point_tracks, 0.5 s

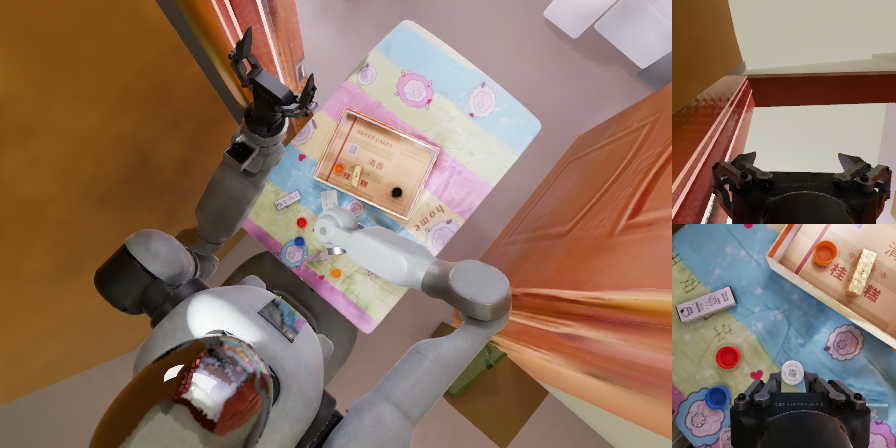R -11 3 1311, -3 -2 100, 99 -15 2, 28. L -75 -232 609, 25 -28 -93, 80 60 4, 102. Camera 1329, 1 -10 -99
0: (333.0, 226.2, 1.191)
1: (323.9, 226.2, 1.311)
2: (340.3, 223.7, 1.312)
10: (269.4, 98.8, 0.720)
11: (316.5, 78.8, 0.611)
12: (243.2, 23.2, 0.606)

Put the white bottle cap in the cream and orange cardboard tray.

0: (336.3, 220.9, 1.154)
1: (331.6, 219.6, 1.273)
2: (338.7, 218.7, 1.274)
10: (269.3, 98.8, 0.720)
11: (316.5, 78.9, 0.611)
12: (243.2, 23.2, 0.606)
